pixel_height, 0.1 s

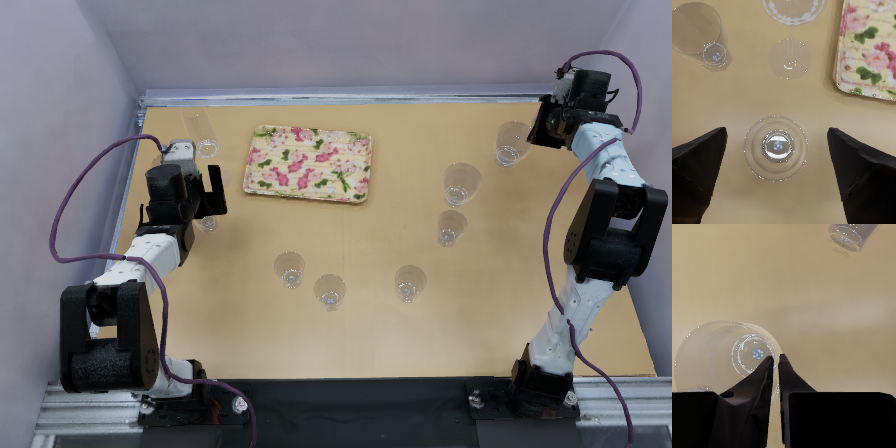R 425 839 696, -3 70 72, 98 15 -10, 5. L -298 856 560, -7 50 86, 100 0 8, 83. Camera 972, -1 87 49, 100 1 0

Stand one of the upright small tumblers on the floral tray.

R521125150500495500495
